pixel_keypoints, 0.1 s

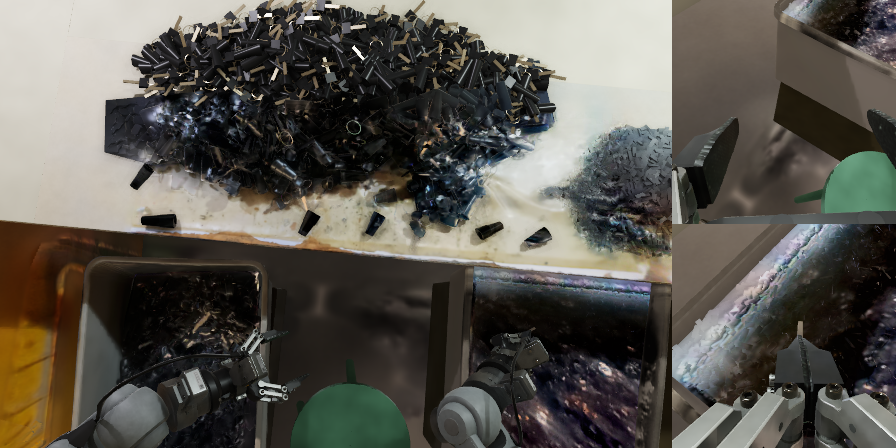R 386 220 1024, 59 -26 76, 52 85 -11, 2. L -70 235 920, 74 -16 66, 46 83 -32, 80. Camera 947, 1 -14 -99

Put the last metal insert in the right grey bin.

R668708534684664532688673532 L405728500475733499449654501
